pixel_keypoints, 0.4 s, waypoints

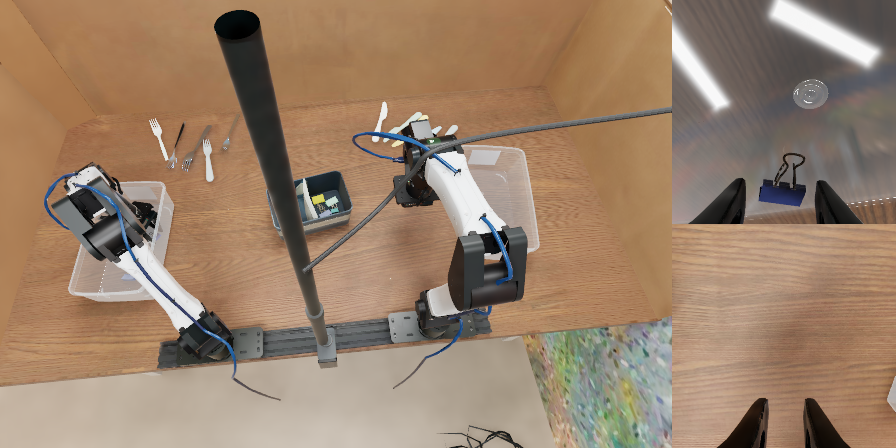R 181 -54 926, 1 32 95, 99 -10 2, 19. L -500 31 1064, 26 51 82, 28 -85 44, 35. Camera 965, -2 -46 -89

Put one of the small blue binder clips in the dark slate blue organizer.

R585435500566468500584465500 L289481503324505501316527504
